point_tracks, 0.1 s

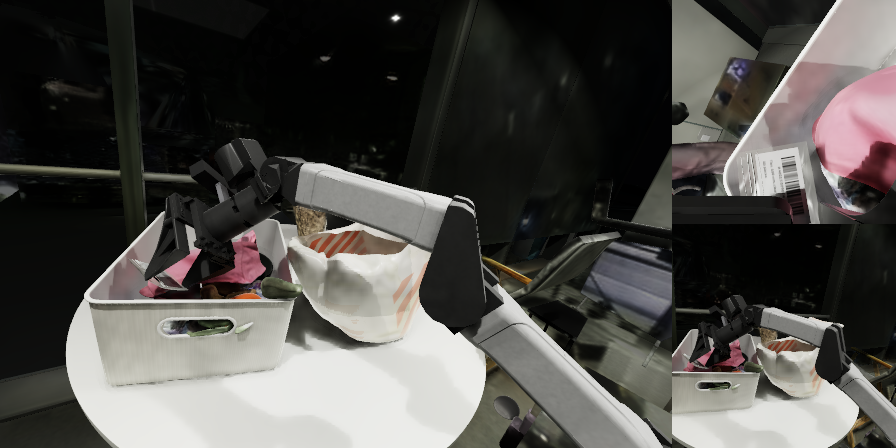R -251 83 404, -87 48 5, 27 40 88, 63. Camera 415, 18 -94 -30
0: (238.4, 240.3, 0.398)
1: (146.9, 271.7, 0.368)
2: (191.7, 283.6, 0.441)

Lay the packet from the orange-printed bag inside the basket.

0: (229.2, 255.6, 0.412)
1: (138.6, 285.8, 0.376)
2: (178.2, 296.6, 0.443)
